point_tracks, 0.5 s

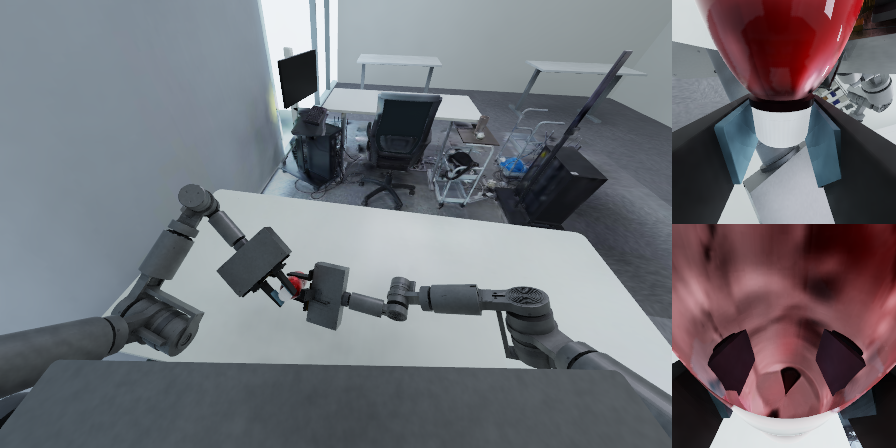R -121 166 628, -94 -15 31, 15 -99 -3, 47. L -120 168 541, 67 75 -2, 74 -67 -5, 31. Base. Camera 764, 1 -70 -71
0: (332.6, 295.5, 0.590)
1: (290.1, 296.4, 0.629)
2: (293.7, 272.6, 0.627)
10: (251.9, 257.0, 0.543)
11: (293.2, 288.0, 0.539)
12: (277.4, 301.9, 0.542)
base: (0.000, 0.000, 0.000)

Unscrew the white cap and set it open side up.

0: (332.6, 296.2, 0.590)
1: (290.3, 295.9, 0.629)
2: (293.6, 274.4, 0.627)
10: (243.9, 267.5, 0.545)
11: (290.9, 287.2, 0.540)
12: (280.4, 303.4, 0.542)
